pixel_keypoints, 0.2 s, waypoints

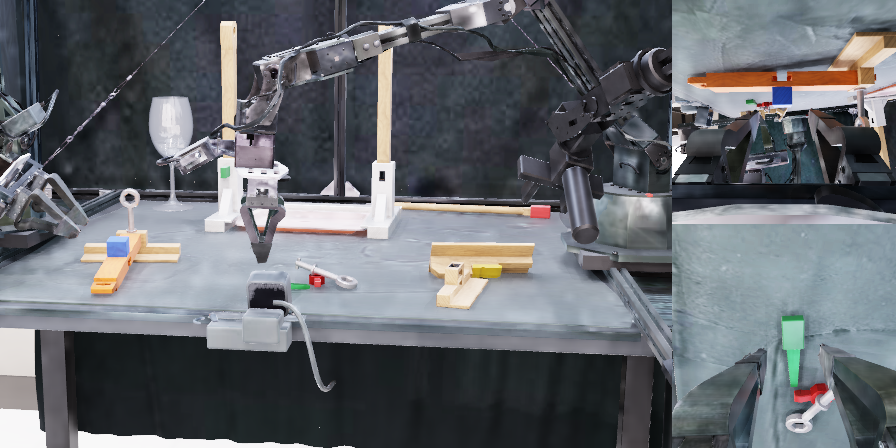R -96 33 1244, -7 98 18, -6 -18 98, 34. L -344 0 1310, 86 48 17, -2 -31 95, 47. Camera 321, 1 -98 -19

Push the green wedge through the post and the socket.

R429428504425576503427560507 L160433500248487502236513498
